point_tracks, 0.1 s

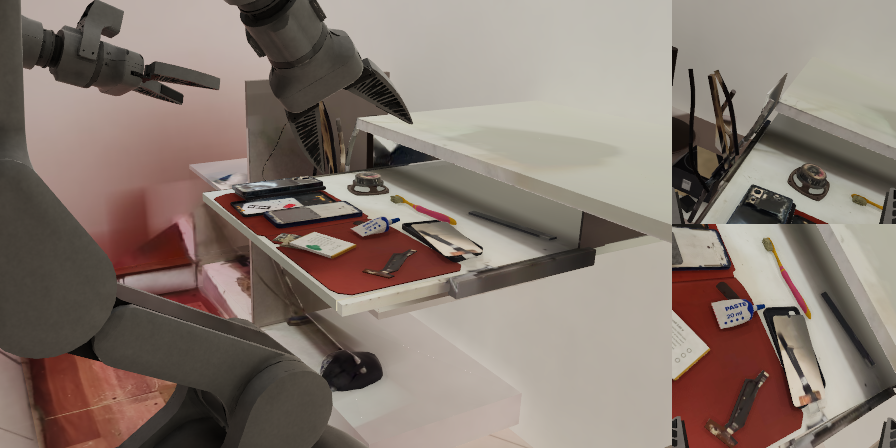R 33 -107 883, 42 50 76, 87 -47 -18, 114. L -244 -231 1212, 77 14 63, 64 -5 -77, 119. Camera 389, 0 -95 -33
0: (320.3, 77.0, 0.792)
1: (316.4, 165.2, 0.895)
2: (409.1, 113.2, 0.871)
10: (129.7, 72.0, 1.137)
11: (215.7, 82.8, 1.159)
12: (177.0, 98.7, 1.266)

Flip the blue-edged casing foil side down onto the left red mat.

0: (321.8, 77.7, 0.805)
1: (315.8, 167.6, 0.903)
2: (405.3, 113.0, 0.890)
